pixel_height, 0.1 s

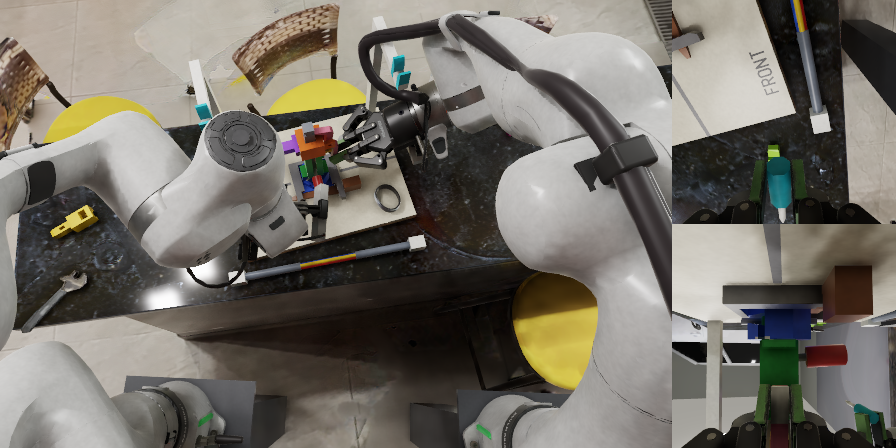R -10 812 420, -88 40 -24, 26 -1 -97, 12. L -149 741 243, -15 99 6, -2 5 -100, 16. Camera 917, -1 95 32, 100 1 0

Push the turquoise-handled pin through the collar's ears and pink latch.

R336153105500500500488 L268215183509527497485
